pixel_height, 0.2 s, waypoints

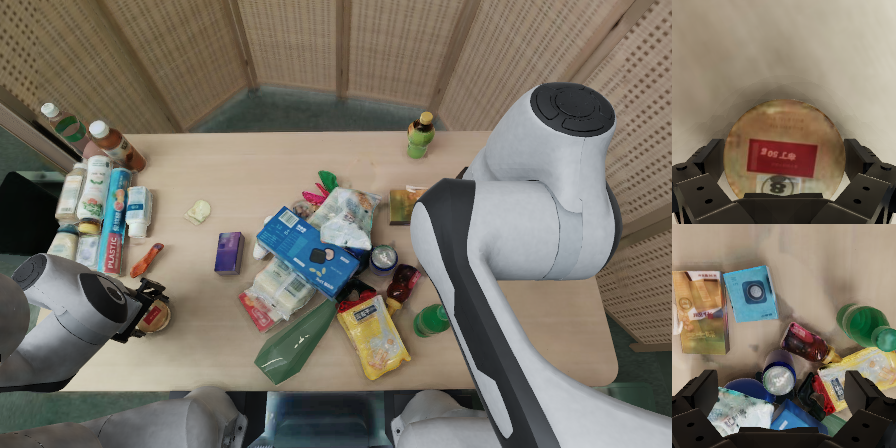R 203 586 217, 1 100 3, -1 3 -100, 85. L -446 881 109, 15 99 -8, -49 0 -87, 80. Camera 905, -1 93 36, 100 1 0

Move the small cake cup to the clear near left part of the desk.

L149314038500499500505
